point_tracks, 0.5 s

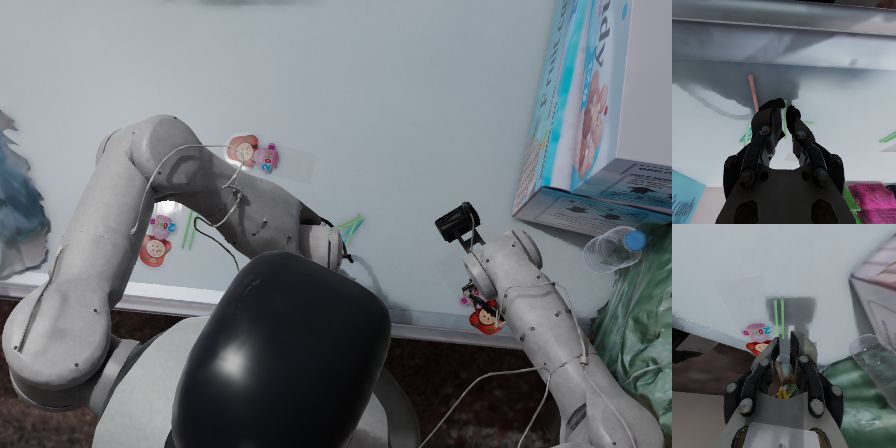R 274 83 1691, 10 9 99, 85 -53 -4, 14. L -46 75 1728, 0 15 99, -100 -2 0, 2. Camera 1737, 0 -15 -99
0: (499.2, 269.0, 1.572)
1: (486.2, 277.1, 1.692)
2: (503.0, 266.7, 1.691)
10: (308.6, 258.2, 1.609)
11: (304.0, 266.1, 1.728)
12: (316.5, 266.3, 1.728)

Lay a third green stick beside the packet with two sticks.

0: (499.1, 269.0, 1.572)
1: (486.2, 277.1, 1.692)
2: (503.0, 266.7, 1.691)
10: (309.3, 254.6, 1.581)
11: (305.6, 262.7, 1.700)
12: (317.1, 262.9, 1.700)
